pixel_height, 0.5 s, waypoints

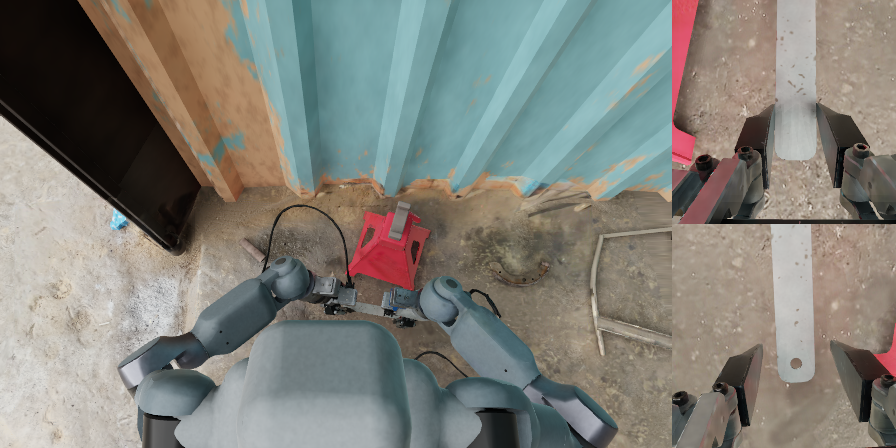R 157 1448 202, -24 97 4, 17 0 99, 46. L 43 1456 222, 53 84 -8, -15 0 -99, 27. Camera 1537, 0 95 30, 100 0 0

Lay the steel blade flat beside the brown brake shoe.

R395314076500502500454 L353306080500500500473
